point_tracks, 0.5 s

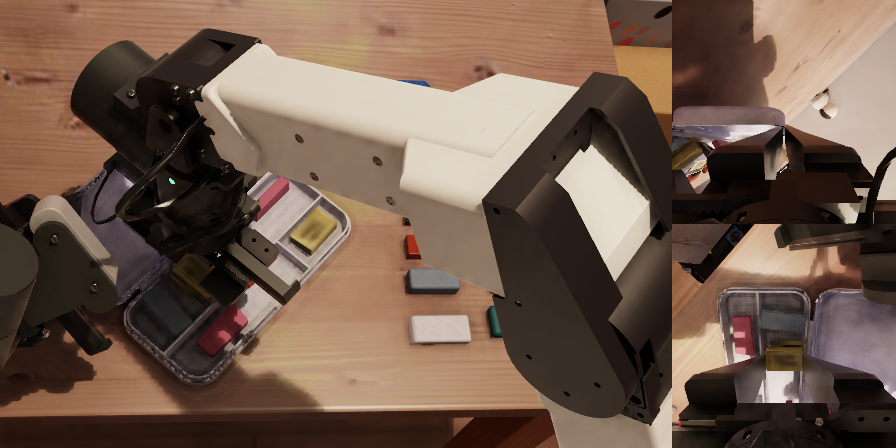R -111 37 720, -14 46 88, -77 -60 19, 37. L -205 -15 682, 16 -54 83, -50 -77 -40, 2. Camera 696, 15 -46 -88
0: (198.9, 198.9, 0.614)
1: (224.6, 292.3, 0.714)
2: (172.3, 249.1, 0.725)
10: (-7.6, 301.1, 0.583)
11: (58.7, 193.6, 0.678)
12: (76.7, 216.1, 0.687)

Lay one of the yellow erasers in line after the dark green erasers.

0: (199.3, 178.1, 0.589)
1: (221.8, 274.5, 0.690)
2: (175.5, 236.4, 0.700)
10: (-7.7, 301.1, 0.583)
11: (59.6, 194.5, 0.678)
12: (75.9, 214.8, 0.686)
